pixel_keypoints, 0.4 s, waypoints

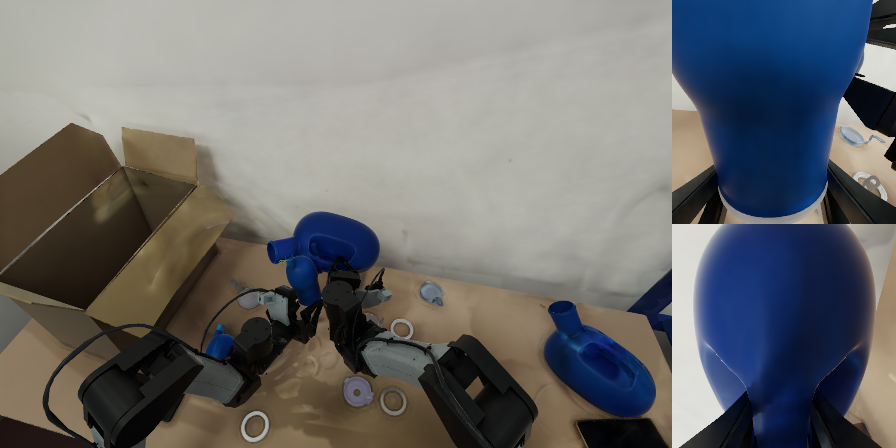R 9 98 835, -4 -60 80, -17 79 59, 30. L -64 182 845, 55 -53 64, 81 15 -57, 56. Camera 864, 0 -69 -73

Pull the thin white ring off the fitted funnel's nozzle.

R507623500505558510503567489 L443685521481633533470626505
